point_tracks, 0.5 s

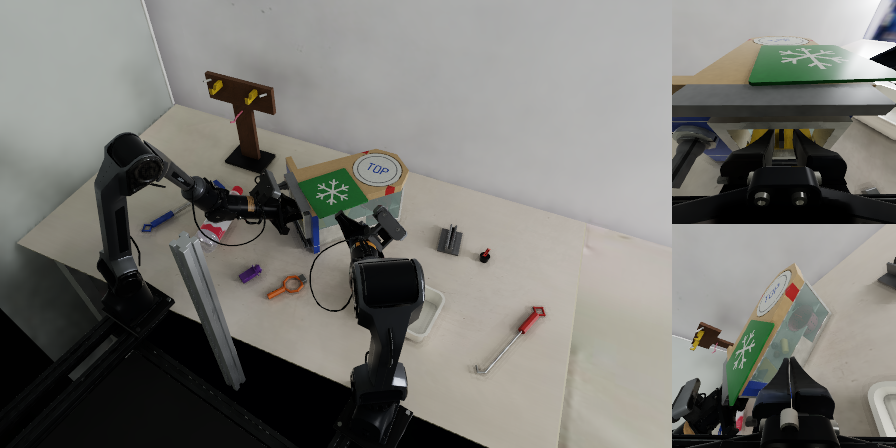R 58 5 1121, -1 -41 91, 64 69 32, 0. L -90 -37 1220, 85 3 53, 36 71 -61, 22. Camera 993, 0 -66 -75
0: (363.9, 249.7, 1.012)
1: (358.1, 223.3, 1.118)
2: (363.4, 229.1, 1.124)
10: (257.1, 207.2, 1.156)
11: (303.4, 215.4, 1.207)
12: (298.3, 204.0, 1.233)

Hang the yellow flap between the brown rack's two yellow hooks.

0: (364.4, 251.1, 1.012)
1: (358.9, 224.6, 1.118)
2: (364.2, 230.5, 1.125)
10: (262.6, 206.4, 1.162)
11: (308.2, 214.6, 1.214)
12: (302.8, 203.4, 1.240)
